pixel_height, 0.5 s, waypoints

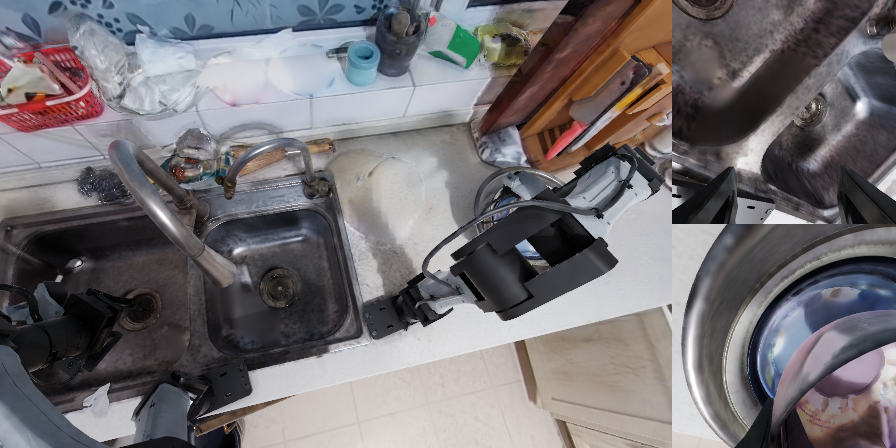R 436 602 237, 6 100 6, 81 -8 59, 6. L -321 591 46, 19 93 31, 45 -36 82, 59. Camera 907, 7 93 36, 100 -7 0

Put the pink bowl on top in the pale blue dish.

R522230295501499498494 L121320316500500500501
